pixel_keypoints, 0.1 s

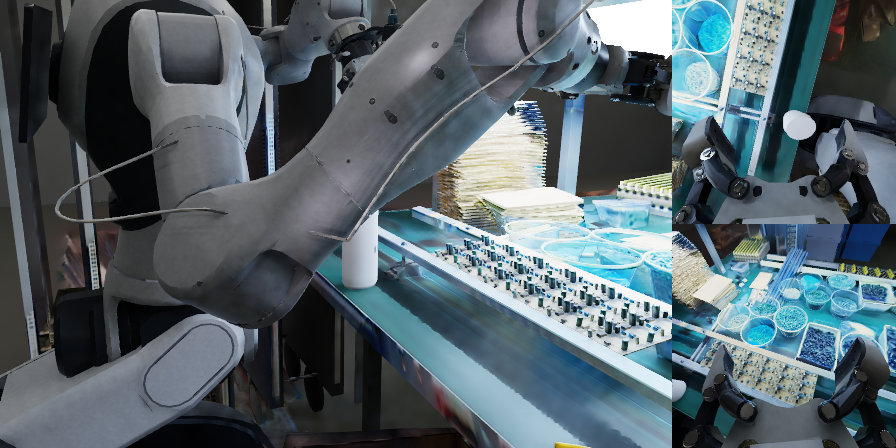R 321 -147 663, 73 9 67, 65 18 -74, 126. L 84 -161 947, 37 87 -31, -81 14 -57, 126. Camera 334, 0 -97 -23

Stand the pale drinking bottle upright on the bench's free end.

L511276495494380514567372507
